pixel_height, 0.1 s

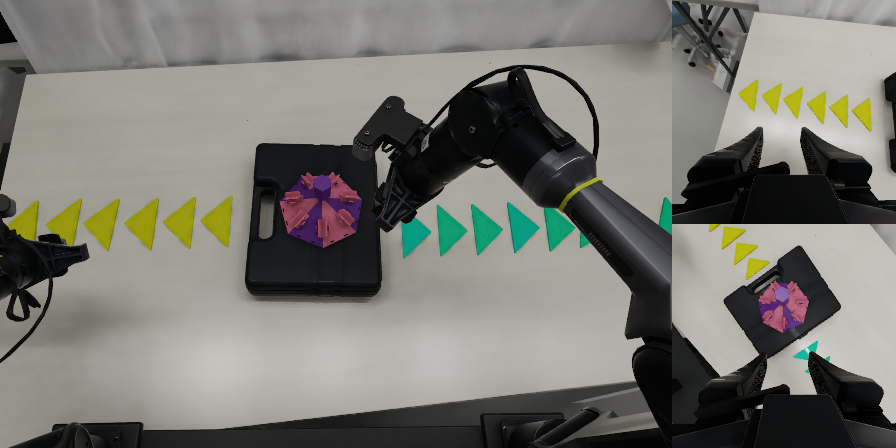R 100 556 322, -26 95 16, 55 1 83, 54. L -379 625 260, -14 81 57, 98 2 21, 48. Camera 762, 4 90 44, 100 -4 0

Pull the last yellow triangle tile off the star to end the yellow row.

R394194206500500500501 L044253136499500498501
